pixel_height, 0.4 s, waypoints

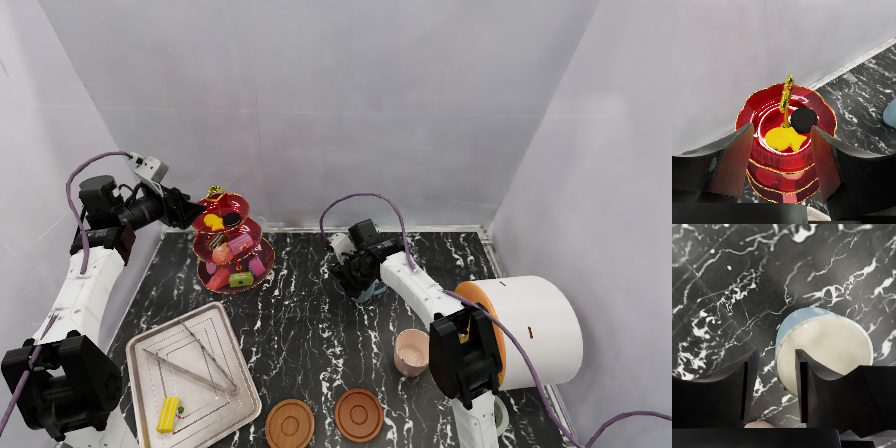R 44 766 515, -39 85 36, 64 -3 77, 36. L -346 532 601, 57 15 81, 82 -1 -57, 57. Camera 857, 0 71 70, 100 0 0

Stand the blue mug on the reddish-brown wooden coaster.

R351286088500501499464 L193202325500500500499
